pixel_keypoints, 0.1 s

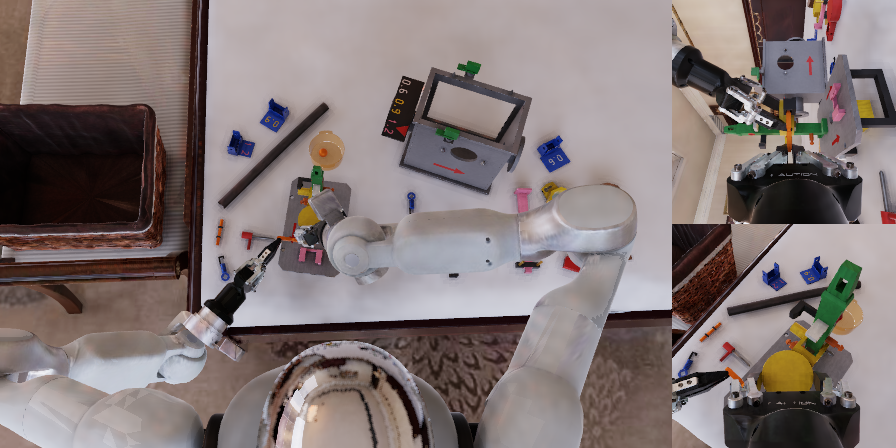R -48 -7 1213, -28 -14 95, 84 -51 17, 64. L -120 38 1200, 62 -75 23, 0 30 95, 6. Camera 1278, 1 -31 -95

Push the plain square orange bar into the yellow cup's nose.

R493508500468503503486488497 L407597500446531498445527503
